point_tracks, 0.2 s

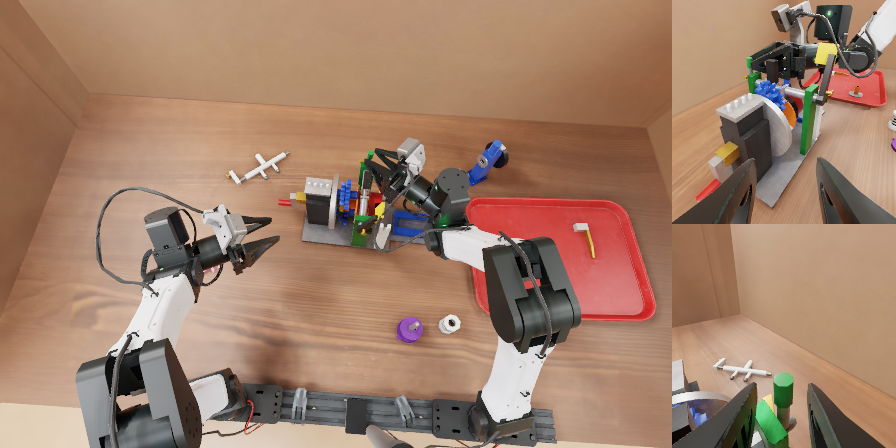R 81 -140 814, -75 -61 25, 66 -68 34, 33. L -128 13 741, 89 -34 31, 44 82 -37, 40. Camera 868, 2 -40 -92
0: (419.7, 191.5, 0.784)
1: (366.3, 166.3, 0.805)
2: (381.9, 150.9, 0.823)
10: (208.5, 252.9, 0.704)
11: (275.8, 243.8, 0.730)
12: (264.2, 218.0, 0.752)

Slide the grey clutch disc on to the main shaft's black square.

0: (430.3, 199.4, 0.778)
1: (376.1, 173.9, 0.799)
2: (391.9, 157.8, 0.817)
10: (208.5, 253.0, 0.704)
11: (275.8, 244.0, 0.730)
12: (264.1, 217.9, 0.752)
